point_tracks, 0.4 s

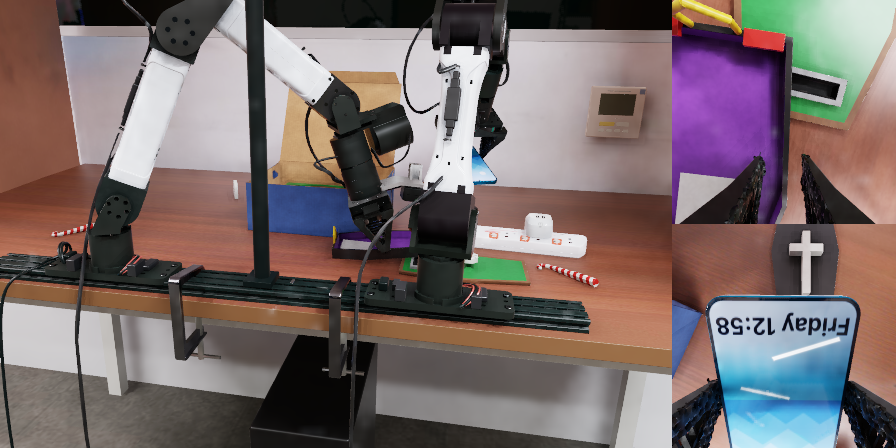R 258 -144 1181, -8 74 67, 98 -5 18, 76. L 79 31 978, 33 91 25, 0 27 -96, 23. Camera 367, 1 -95 -31
0: (477.5, 101.4, 1.101)
1: (440.6, 154.0, 1.173)
2: (485.0, 152.5, 1.190)
10: (360.4, 176.0, 0.948)
11: (384.0, 246.2, 0.957)
12: (382.1, 238.7, 0.998)

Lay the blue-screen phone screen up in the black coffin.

0: (477.5, 101.4, 1.101)
1: (450.4, 153.7, 1.177)
2: (475.5, 152.8, 1.186)
10: (361.6, 181.7, 0.949)
11: (385.1, 251.7, 0.959)
12: (383.2, 244.1, 0.999)
